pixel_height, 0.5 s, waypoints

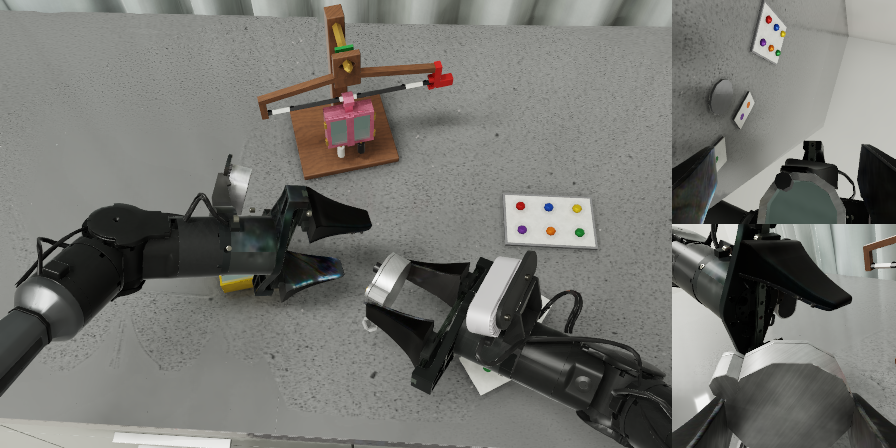R 37 573 225, -86 13 49, 51 26 82, 58. L -23 574 280, 92 36 16, 33 -92 22, 75. Camera 715, -4 88 47, 100 4 0

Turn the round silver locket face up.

R395289159502497511459 L347252172499510487499
